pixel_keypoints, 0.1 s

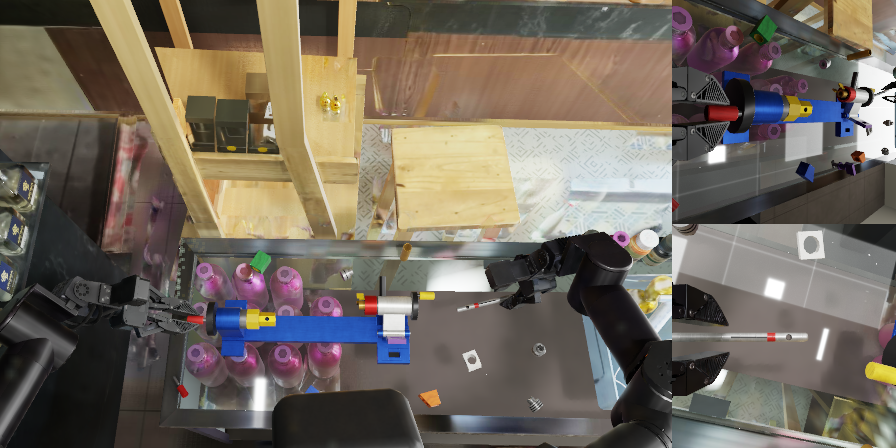R 376 159 1362, -20 42 89, -25 -90 37, 27. L -296 195 1243, 69 28 67, 0 92 -38, 17. Camera 1342, 2 -39 -92

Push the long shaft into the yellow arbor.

R690583509668623509661598507 L303626500355650503357635497
